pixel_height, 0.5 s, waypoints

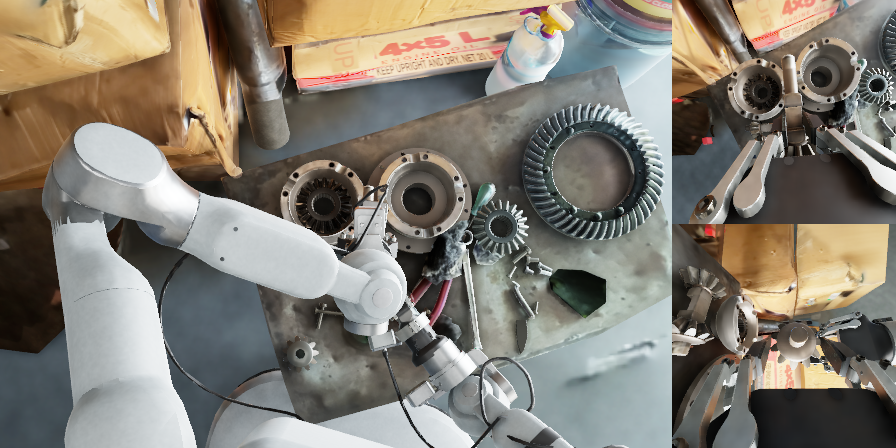R 45 1204 129, -59 0 80, 0 -100 1, 67. L 50 1210 177, 2 94 34, 100 0 -7, 22. Camera 1399, 0 99 16, 100 0 0

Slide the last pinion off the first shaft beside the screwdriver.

R362288195500500500459 L367234189500500500478
